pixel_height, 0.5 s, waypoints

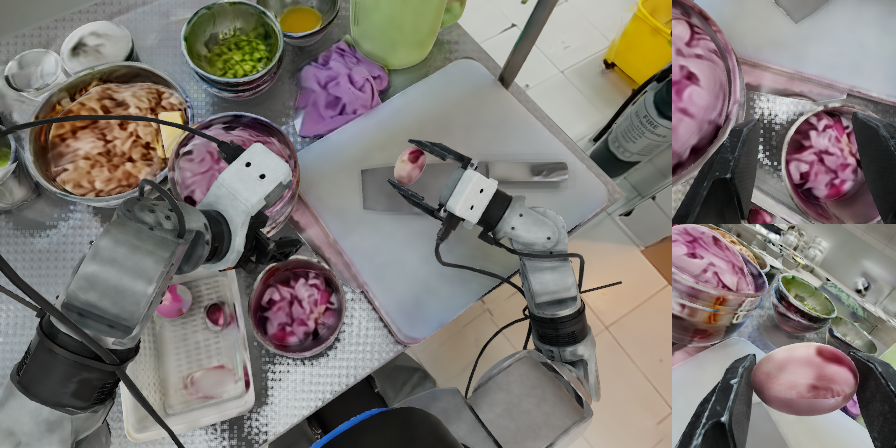R 86 469 265, -83 5 55, 46 -48 75, 49. L -65 450 168, 46 82 35, 73 -12 -68, 48. Camera 618, 0 93 37, 100 0 0

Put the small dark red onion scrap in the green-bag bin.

R450145150494531491494 L247258153501519525491
